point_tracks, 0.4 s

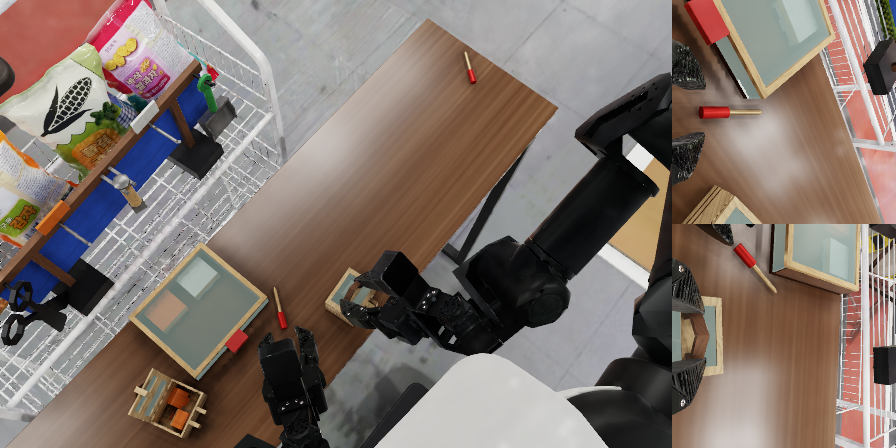R 26 111 1019, -58 -10 81, 57 -76 31, 37. L -84 180 1015, -19 -42 89, 97 -23 9, 36. Camera 1054, 0 -38 -93
0: (400.9, 307.7, 0.922)
1: (342.4, 306.2, 1.011)
2: (361.8, 278.5, 1.028)
10: (293.6, 383.3, 0.908)
11: (301.2, 331.1, 1.017)
12: (267.4, 339.7, 1.012)

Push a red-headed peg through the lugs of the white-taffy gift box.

0: (400.9, 307.8, 0.922)
1: (348.7, 297.2, 1.016)
2: (355.6, 287.4, 1.023)
10: (293.0, 378.6, 0.921)
11: (300.0, 327.6, 1.030)
12: (267.7, 335.9, 1.025)
